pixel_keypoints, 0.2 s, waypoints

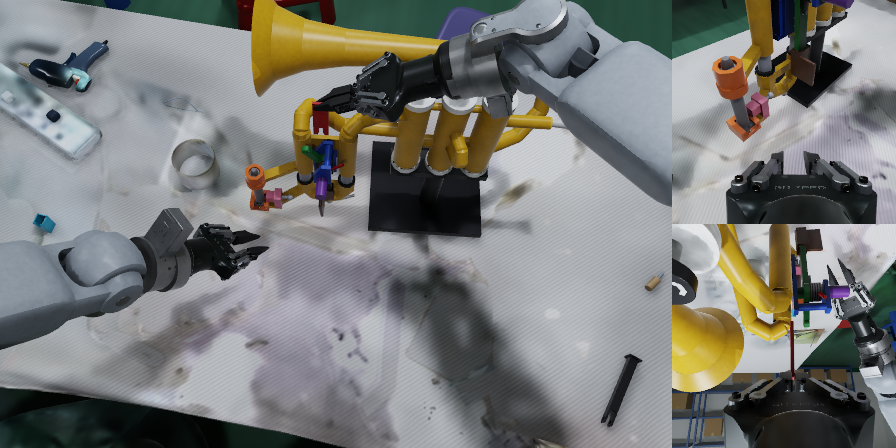R -21 -159 781, -88 14 45, -8 89 -44, 4. L -126 31 963, 55 -10 83, 62 72 -33, 24. Camera 1046, 0 -42 -91

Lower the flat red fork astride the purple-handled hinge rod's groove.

R566296508487322511486339514 L372543500433545499416512501
